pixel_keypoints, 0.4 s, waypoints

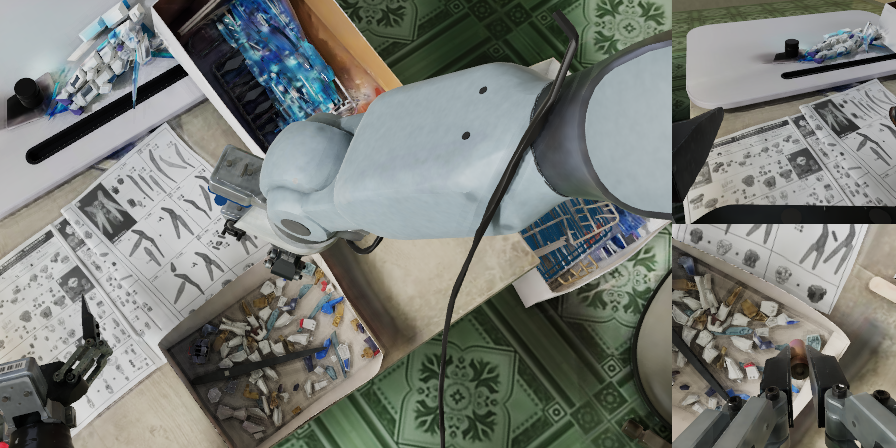R -54 42 955, -13 27 95, 37 -88 30, 12. L -323 88 881, -24 -80 56, 97 -24 7, 101. Camera 1245, 0 -33 -94

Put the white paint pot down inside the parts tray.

R464538539453585536460562532
